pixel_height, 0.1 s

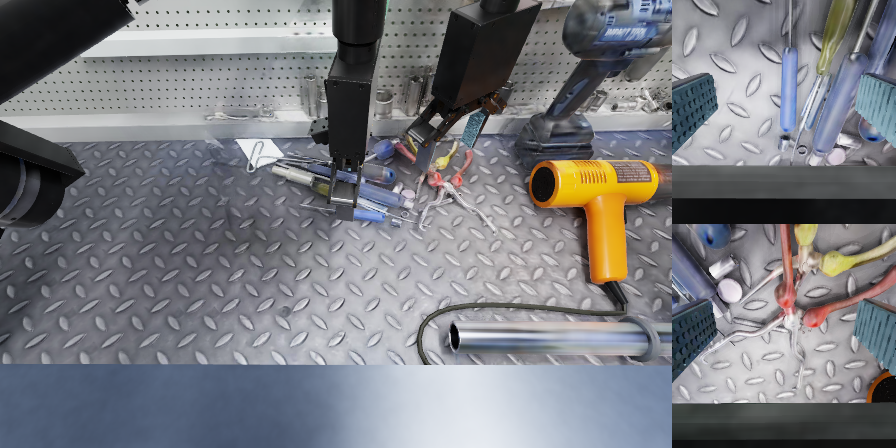R 166 347 371, 0 100 0, 84 0 54, 84. L 19 363 309, 0 100 0, 19 0 98, 84. Base. Head 0 55. Camera 422, -1 82 57, 100 1 0

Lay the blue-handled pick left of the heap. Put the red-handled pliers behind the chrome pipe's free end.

R444157074500500500462 L351194059500500500461 B500500500 E500500
